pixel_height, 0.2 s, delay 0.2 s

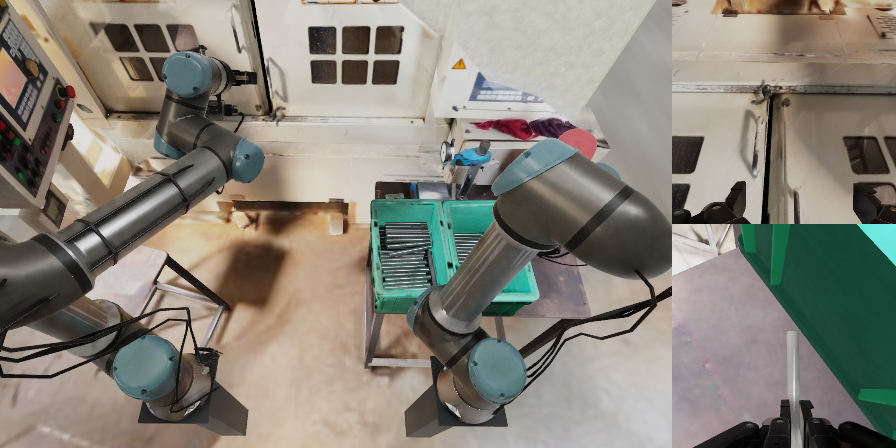R 545 1024 555, -30 94 -16, -79 -15 59, 10. L -254 647 833, 0 63 78, -100 -1 1, 87. Camera 1044, 1 84 54, 100 -1 0

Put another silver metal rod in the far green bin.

R528250043500500500490 L230078397
